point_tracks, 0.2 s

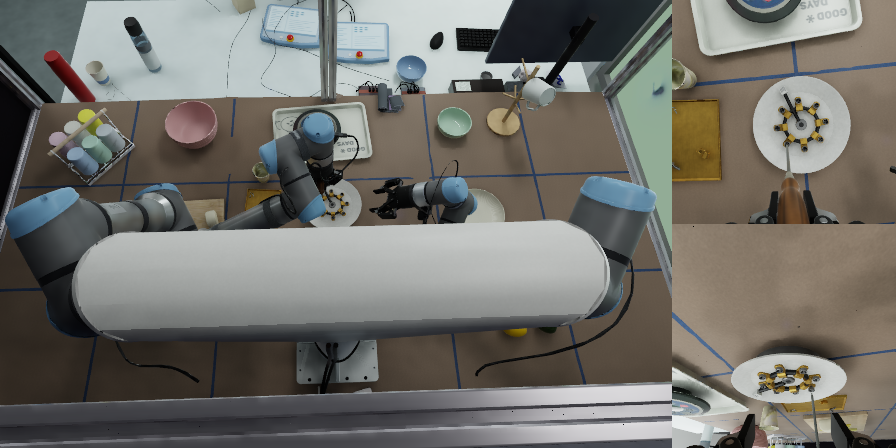R 130 -78 1430, -75 7 66, -23 90 -36, 69. L -47 -120 1307, -1 37 93, 100 7 -1, 25. Camera 1438, 1 -37 -93
0: (403.8, 197.2, 1.351)
1: (376.5, 189.9, 1.447)
2: (371.3, 212.8, 1.414)
10: (320.1, 166.6, 1.196)
11: (328.1, 186.2, 1.307)
12: (313.9, 185.3, 1.308)

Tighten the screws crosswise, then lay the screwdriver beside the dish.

0: (403.7, 197.2, 1.351)
1: (376.4, 189.8, 1.447)
2: (371.2, 212.8, 1.414)
10: (319.7, 167.5, 1.200)
11: (323.8, 186.7, 1.311)
12: (317.4, 186.3, 1.311)
